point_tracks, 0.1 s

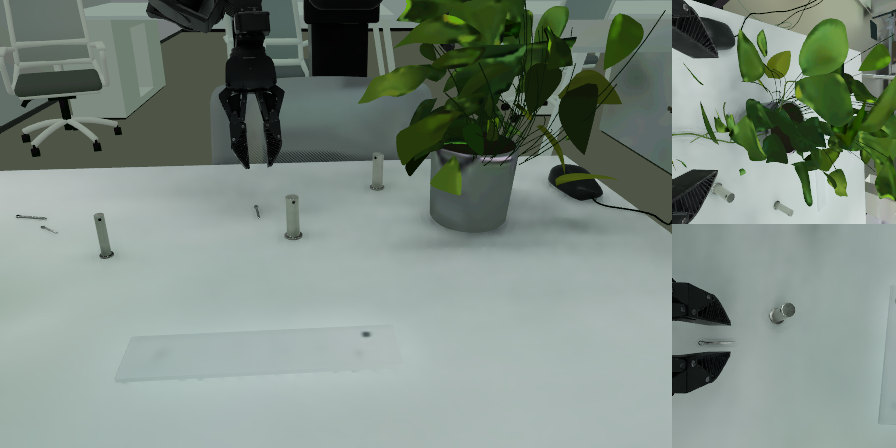R -127 -98 877, 9 99 6, -98 10 -19, 30. L 266 -296 1011, -8 87 -48, -100 -6 7, 108. Camera 383, 0 -90 -43
0: (246.9, 83.5, 0.870)
1: (270.3, 160.0, 0.882)
2: (238.4, 162.4, 0.873)
10: (481.3, 12.8, 1.068)
11: (448.1, 57.9, 1.015)
12: (520.3, 60.5, 1.006)

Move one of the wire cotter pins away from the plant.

0: (248.5, 103.8, 0.888)
1: (270.4, 178.7, 0.900)
2: (239.9, 181.0, 0.891)
